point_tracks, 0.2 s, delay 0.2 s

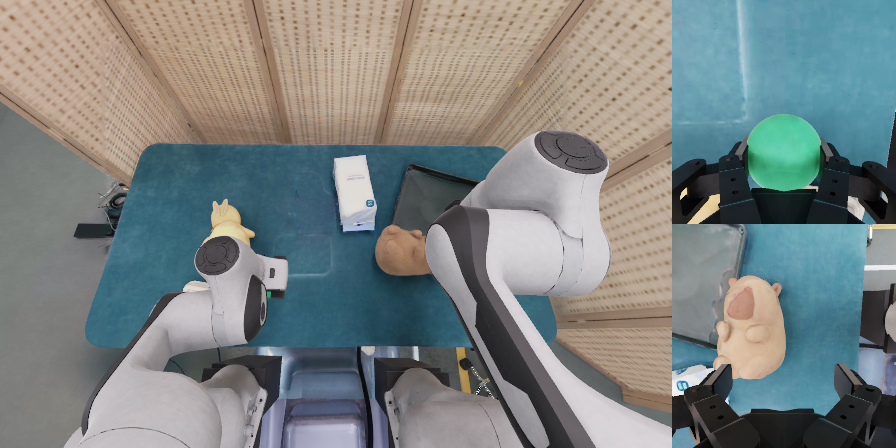R 236 54 581, -1 40 92, -4 92 -40, 85. L -193 170 738, -1 37 93, 0 93 -37, 49. Camera 857, 1 -37 -93
0: (474.0, 227.5, 0.471)
1: (444.1, 226.7, 0.602)
2: (450.2, 273.7, 0.560)
10: (252.6, 278.9, 0.626)
11: (263.3, 300.2, 0.725)
12: (265.8, 274.4, 0.751)

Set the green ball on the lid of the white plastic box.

10: (239.0, 281.6, 0.620)
11: (252.4, 295.0, 0.726)
12: (253.7, 284.1, 0.736)
